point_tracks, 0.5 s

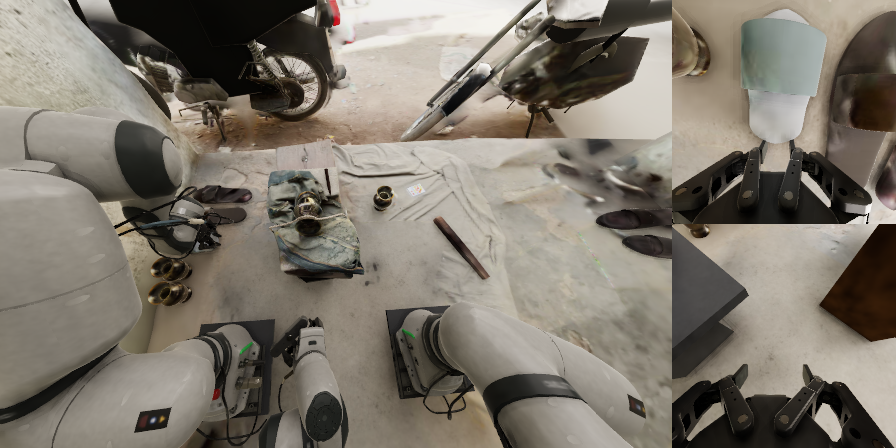R -125 383 675, -30 8 95, 72 -63 28, 89. L -543 74 865, 10 38 92, -14 -91 39, 40. Camera 864, 5 -41 -91
0: (306.1, 348.9, 0.561)
1: (289.2, 342.8, 0.660)
2: (312.6, 318.8, 0.691)
10: (197.8, 230.9, 0.754)
11: (218.7, 233.9, 0.876)
12: (217.3, 246.2, 0.853)

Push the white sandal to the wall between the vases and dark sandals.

0: (306.1, 349.0, 0.561)
1: (289.2, 342.9, 0.660)
2: (312.6, 318.8, 0.691)
10: (195.5, 228.8, 0.761)
11: (216.4, 232.1, 0.883)
12: (216.3, 244.0, 0.859)
